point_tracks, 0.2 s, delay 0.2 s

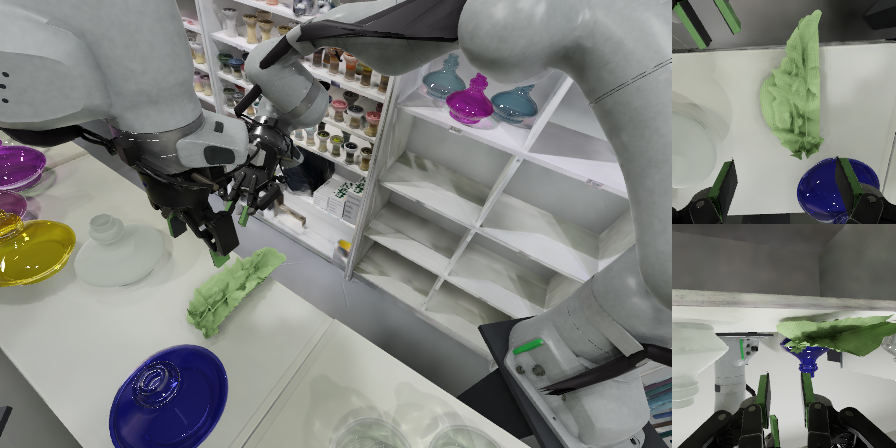R -202 -13 618, -26 91 -32, 97 24 -10, 30. L -205 35 470, -10 69 72, 83 46 -32, 88. Camera 538, 10 -68 -72
0: (256.0, 167.0, 0.657)
1: (223.8, 214.8, 0.621)
2: (247.1, 220.8, 0.616)
10: (180.7, 186.1, 0.384)
11: (226.6, 264.6, 0.453)
12: (178.2, 230.7, 0.488)

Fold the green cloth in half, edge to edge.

0: (255.3, 167.8, 0.658)
1: (222.6, 215.3, 0.622)
2: (245.7, 221.5, 0.616)
10: (180.7, 186.1, 0.384)
11: (226.5, 264.6, 0.453)
12: (178.3, 230.7, 0.488)
